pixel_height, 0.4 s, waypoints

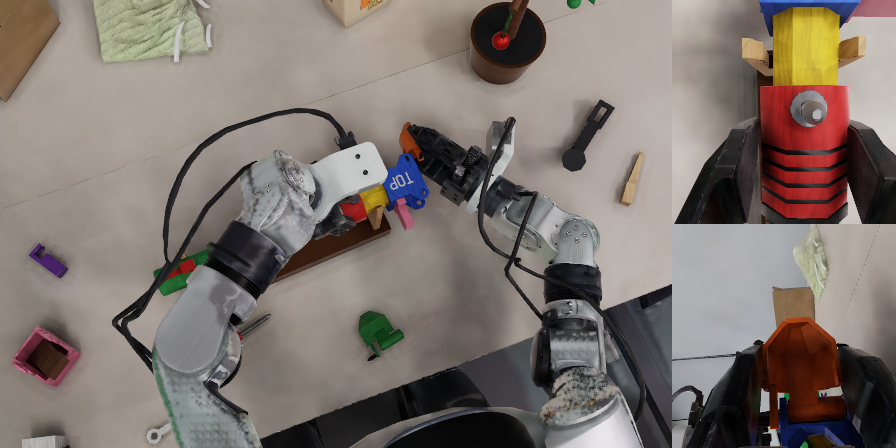R 94 848 365, -80 2 60, -2 100 -7, 40. L 7 854 282, 37 91 16, 39 0 -92, 41. Camera 940, 0 96 30, 100 0 0

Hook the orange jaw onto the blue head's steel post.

R419147093500530498497 L342209086500500500459
